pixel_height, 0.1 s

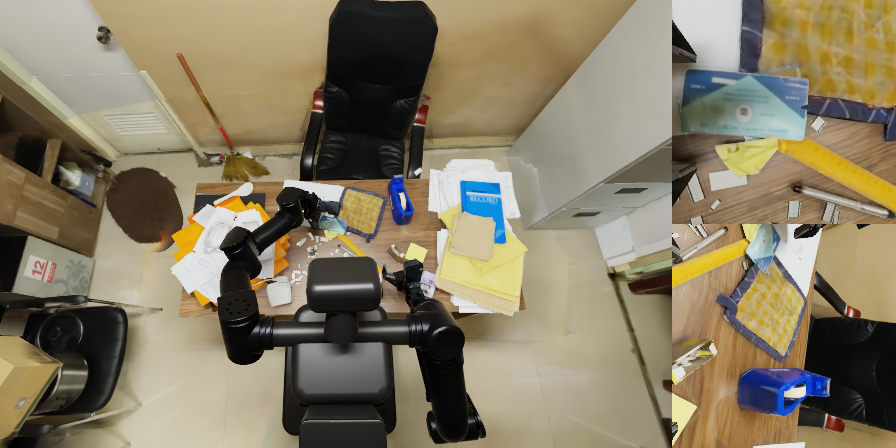R 231 1222 306, -15 56 82, 98 -2 19, 107. L -67 1336 517, 27 96 -6, -26 2 -97, 74. Camera 1388, 0 94 35, 100 0 0

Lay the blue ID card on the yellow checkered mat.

L322219051499505502499
